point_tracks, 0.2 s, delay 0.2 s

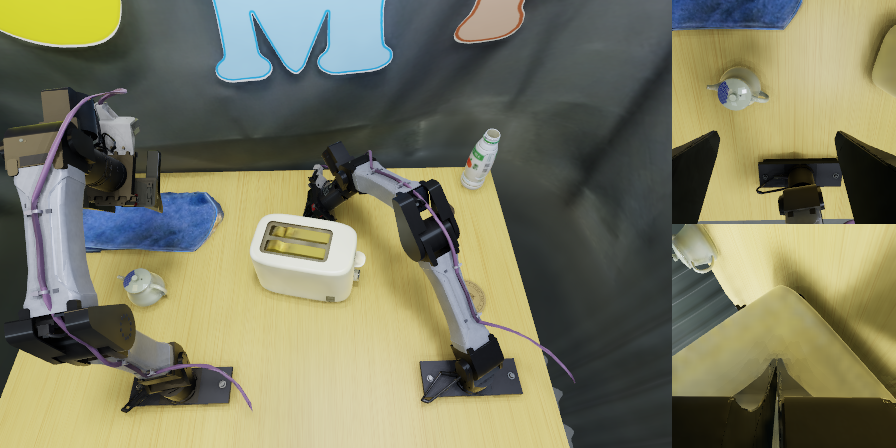R -93 13 1004, -79 51 34, 60 51 61, 0. L -379 -36 747, 0 11 99, 100 0 0, 87. Camera 923, 0 -54 -84
0: (336.7, 203.9, 0.963)
1: (296.9, 227.0, 0.998)
2: (302.1, 230.9, 1.010)
10: (97.6, 192.9, 0.628)
11: (163.8, 204.9, 0.747)
12: (107.0, 204.8, 0.747)

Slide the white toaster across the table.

0: (341.4, 198.5, 0.959)
1: (301.1, 221.3, 0.995)
2: (306.2, 224.9, 1.008)
10: (97.6, 192.8, 0.628)
11: (163.8, 204.8, 0.747)
12: (107.0, 204.8, 0.747)
